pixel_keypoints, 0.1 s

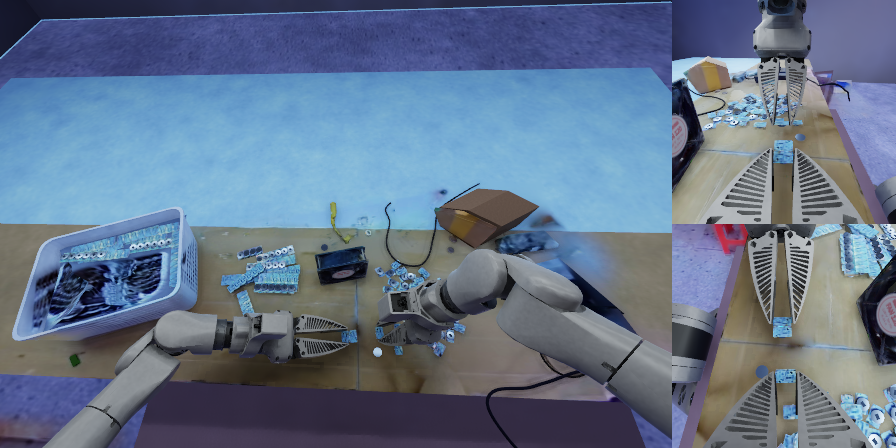R 108 243 692, -35 51 78, -6 -85 53, 25. L 10 255 692, 92 15 36, 7 85 -53, 26. Camera 759, -4 -53 -85

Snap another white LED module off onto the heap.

R575634504555663519553650500 L453666500505675510504662490
